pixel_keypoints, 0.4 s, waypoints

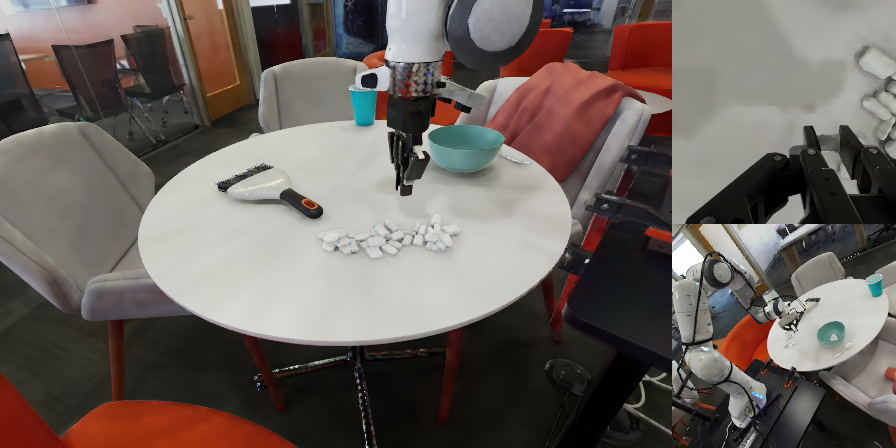R 126 -70 650, 4 83 56, 20 54 -82, 21. Camera 371, -7 -83 -55

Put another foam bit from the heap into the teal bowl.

R628268620620358592620363622
